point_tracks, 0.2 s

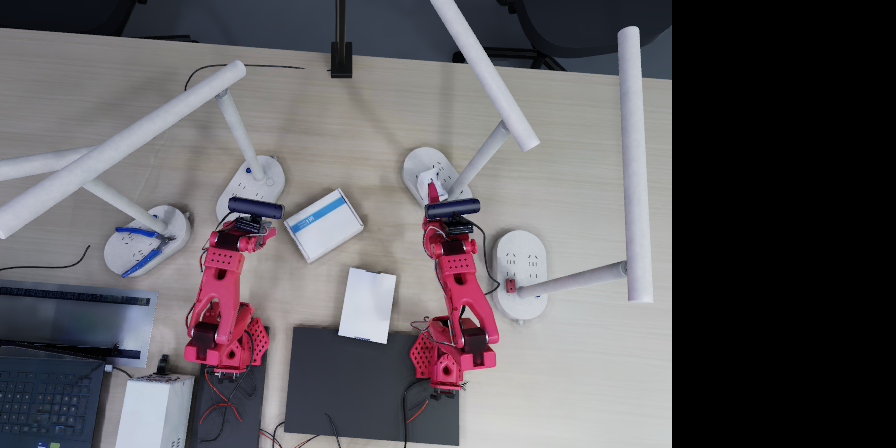R 173 5 819, -3 -18 98, 5 98 18, 95. L -146 8 808, 6 -13 99, -99 -16 3, 39. Camera 885, -1 -26 -97
0: (445.2, 240.6, 0.701)
1: (427.2, 196.5, 0.809)
2: (427.8, 256.2, 0.830)
10: (240.3, 238.6, 0.689)
11: (242.4, 225.7, 0.809)
12: (273.5, 230.9, 0.806)

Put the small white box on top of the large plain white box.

0: (437.3, 219.8, 0.704)
1: (428.2, 182.3, 0.813)
2: (411.8, 235.7, 0.830)
10: (239.2, 239.6, 0.689)
11: (241.3, 226.4, 0.809)
12: (272.8, 231.7, 0.807)
